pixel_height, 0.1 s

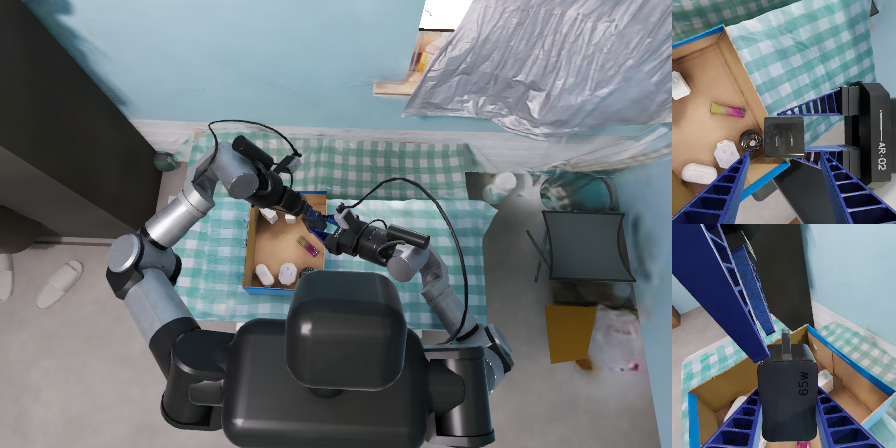R -53 1093 353, -84 31 44, 51 20 84, 41. L -78 1047 361, 50 87 -1, 80 -47 -37, 64. Camera 1341, 0 95 31, 100 0 0

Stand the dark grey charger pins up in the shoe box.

R315223248500500500459 L310218271499500500500
